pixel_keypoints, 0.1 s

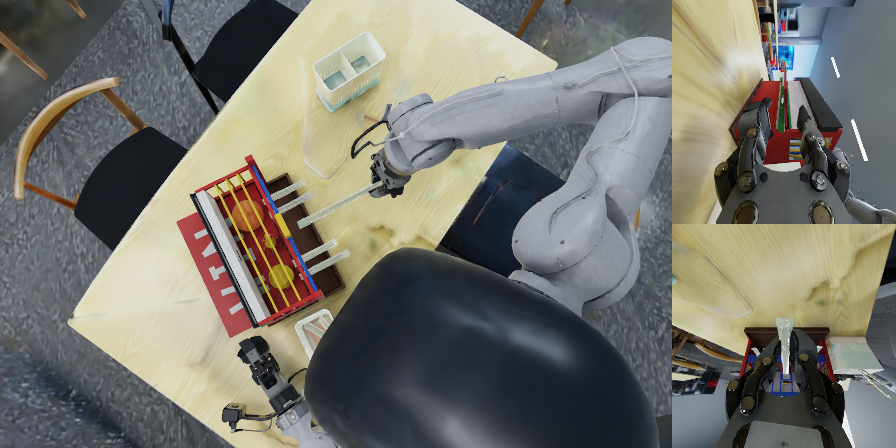R 86 -79 1061, -20 26 94, 46 88 -15, 10. L -177 243 1055, -59 -80 14, 0 -17 -99, 33. Camera 1179, 0 -16 -99

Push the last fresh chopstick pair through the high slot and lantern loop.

R554414495534438495540455496 L446755500410681503415679497
